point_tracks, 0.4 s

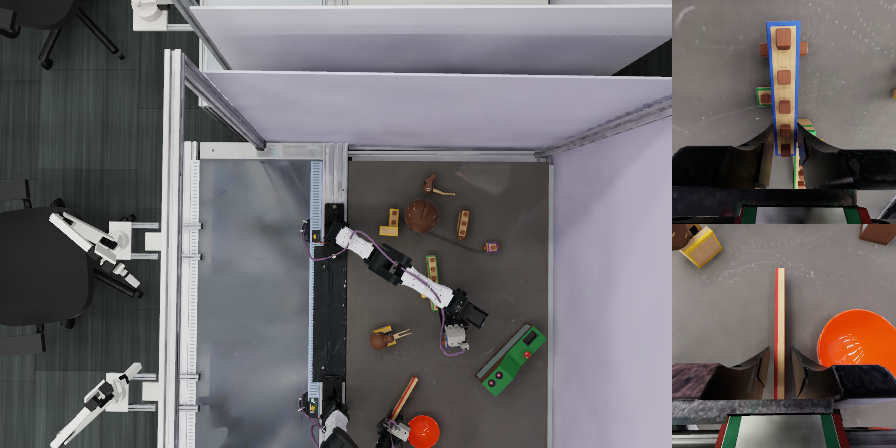R 209 663 1953, 44 -71 54, 87 50 -5, 34. L 386 309 1937, 5 50 86, -100 9 0, 31. Camera 2009, -3 -2 -100
0: (382.4, 447.1, 1.888)
1: (389.4, 411.0, 1.954)
2: (403.1, 419.1, 1.951)
10: (452.6, 300.2, 1.833)
11: (440.7, 314.4, 1.937)
12: (455.5, 313.1, 1.936)

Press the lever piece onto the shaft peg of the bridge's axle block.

0: (383.4, 442.1, 1.905)
1: (391.0, 406.2, 1.967)
2: (404.3, 414.3, 1.964)
10: (452.2, 300.1, 1.834)
11: (444.7, 313.7, 1.937)
12: (450.4, 313.1, 1.938)
